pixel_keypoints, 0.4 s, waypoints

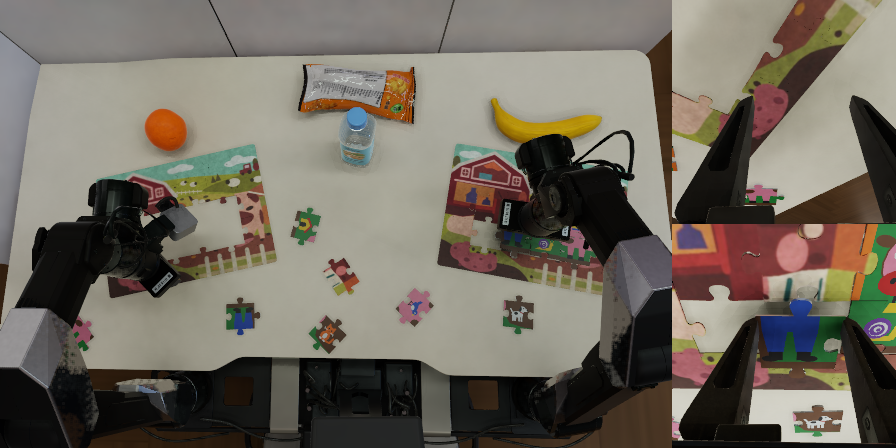R 316 9 820, 5 19 98, 98 18 -8, 50. L -289 74 800, 6 19 98, 72 68 -17, 59. Camera 849, -5 -19 -98

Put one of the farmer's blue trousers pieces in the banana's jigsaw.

R709488506664504505701514505 L295553500344588501315543500
